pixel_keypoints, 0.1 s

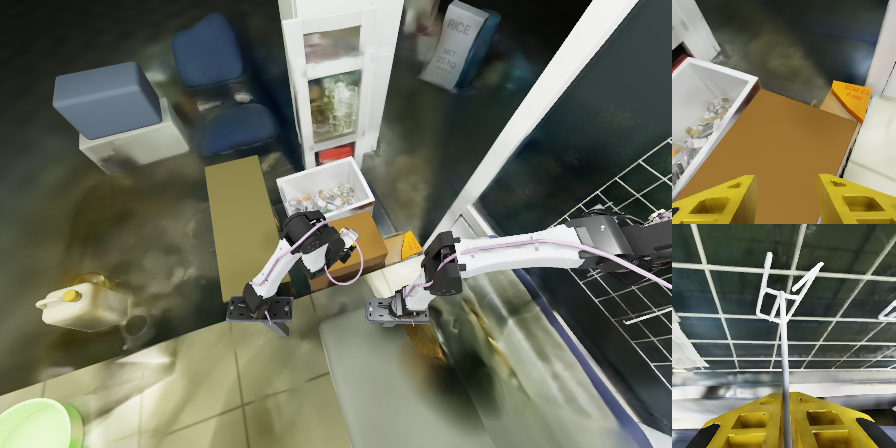R 611 75 582, 78 13 61, 34 73 -59, 3. L 51 67 1099, 51 -37 78, 75 63 -20, 30. Camera 1264, 1 -49 -87

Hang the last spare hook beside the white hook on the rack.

R771552520780552508787562514 L497545500518532499507518501
